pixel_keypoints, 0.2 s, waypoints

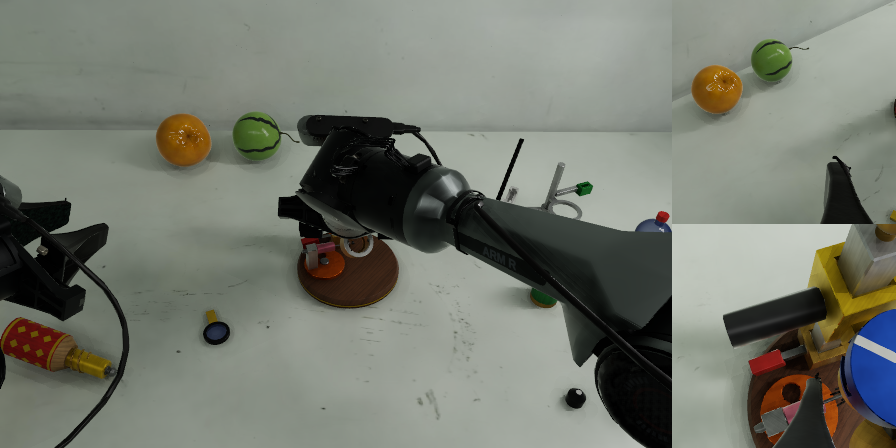R 18 -5 646, 5 14 99, 100 3 -5, 54. L -224 2 486, 39 -33 86, 86 47 -21, 36. Camera 527, 1 -74 -67

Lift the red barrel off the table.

R516416450480447459551450462 L124558525259508541198447521
